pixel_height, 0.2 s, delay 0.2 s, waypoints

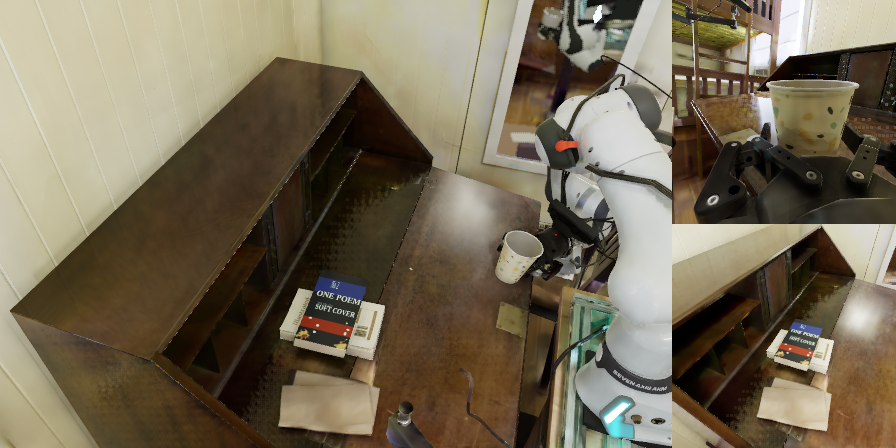R 423 892 850, -84 -11 -52, -52 -10 85, 88. Camera 901, 0 67 74, 100 0 0

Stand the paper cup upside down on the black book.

R512262010501501500500
